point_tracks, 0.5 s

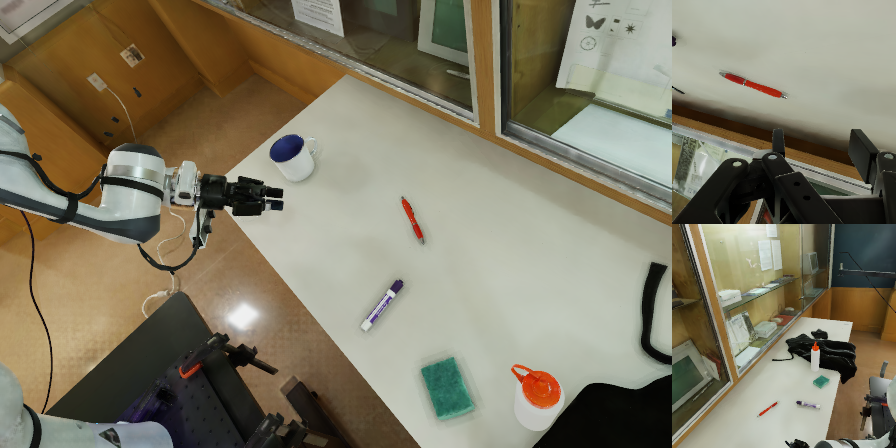R -126 -54 861, 97 10 20, -12 -51 85, 52. Camera 714, -33 -54 -78
0: (222.6, 193.2, 0.836)
1: (278.8, 207.3, 0.830)
2: (278.8, 192.2, 0.891)

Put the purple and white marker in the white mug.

0: (261.2, 184.8, 0.739)
1: (312.2, 226.0, 0.761)
2: (303.9, 214.3, 0.825)
